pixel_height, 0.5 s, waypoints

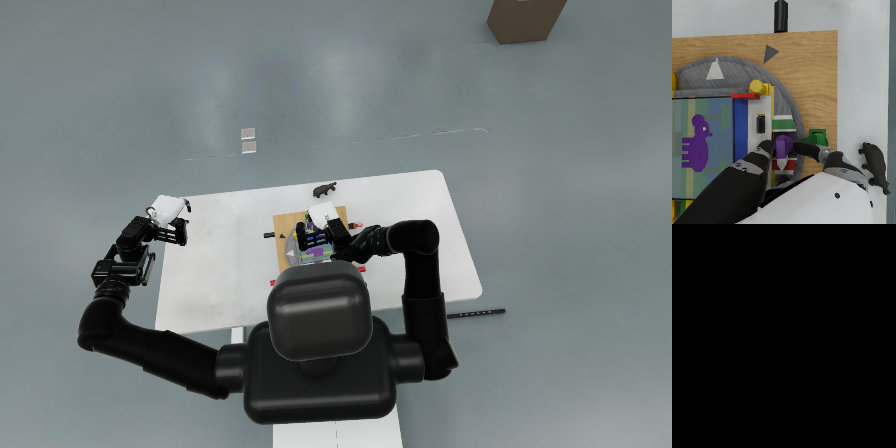R -98 995 557, -41 90 14, -17 -22 96, 17, tips -3 144 197, -3 166 211, -20 118 166, -41 123 160, -62 131 156. L -498 977 581, 22 93 29, 13 -32 94, 25, tips 13 119 201, 14 165 216, 27 115 170, 49 119 164, 70 124 158. Camera 1151, -1 87 49, 100 1 0

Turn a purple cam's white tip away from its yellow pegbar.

R310225154500500500498t500500500i500500500m500500500 L189216175500500500505i500500500r500500500
